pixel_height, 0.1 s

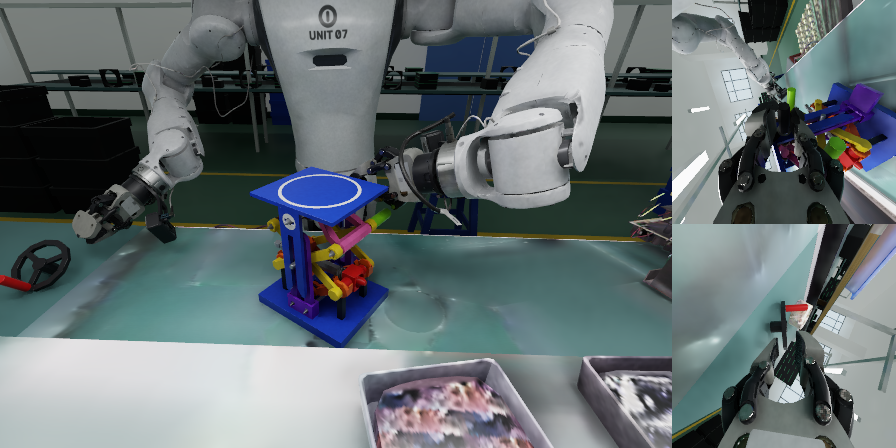R -487 327 534, -52 45 -73, -2 -86 -52, 22. L 42 202 504, -73 35 58, 28 94 -22, 15. Camera 394, 0 49 87, 100 0 0

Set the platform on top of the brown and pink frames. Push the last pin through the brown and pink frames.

R085238063502504501501 L361183192500500500485
